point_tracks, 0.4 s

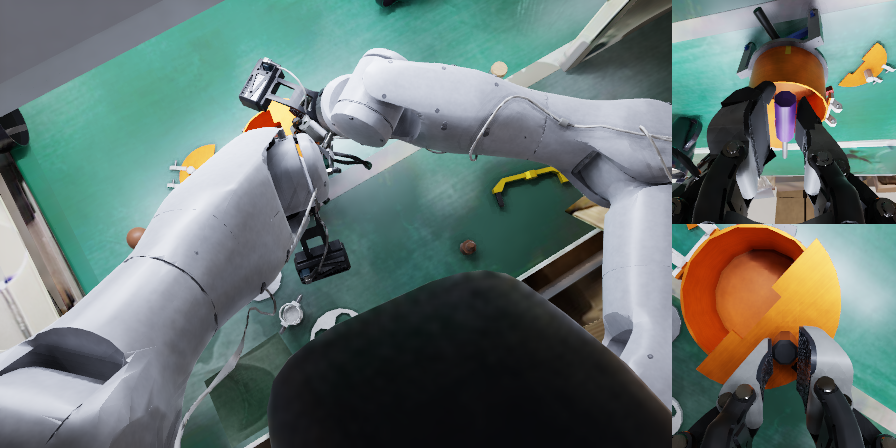R -60 -164 852, -45 -4 89, 43 -89 17, 17. L -63 -35 768, 1 3 100, -94 33 0, 13. Camera 1037, 0 -19 -98
0: (331.5, 113.4, 0.745)
1: (294.3, 133.8, 0.849)
2: (304.1, 114.7, 0.855)
10: (284.5, 192.3, 0.648)
11: (282.9, 203.7, 0.768)
12: (304.0, 196.4, 0.768)

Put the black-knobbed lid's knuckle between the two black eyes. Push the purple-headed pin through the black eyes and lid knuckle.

0: (328.2, 116.9, 0.752)
1: (293.8, 132.5, 0.857)
2: (299.9, 121.0, 0.861)
10: (284.6, 192.2, 0.648)
11: (287.0, 202.0, 0.768)
12: (299.7, 197.6, 0.768)
